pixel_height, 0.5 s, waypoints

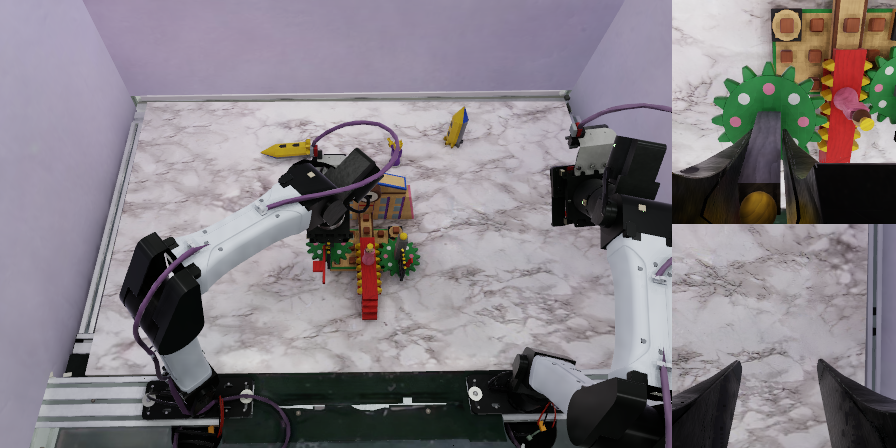R 422 720 451, 11 70 70, 98 -17 2, 56. L -10 804 435, 1 89 45, 100 -1 0, 18. Camera 944, 0 87 50, 100 0 0

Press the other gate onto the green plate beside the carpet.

R572206224500500500501 L332236125505497501482
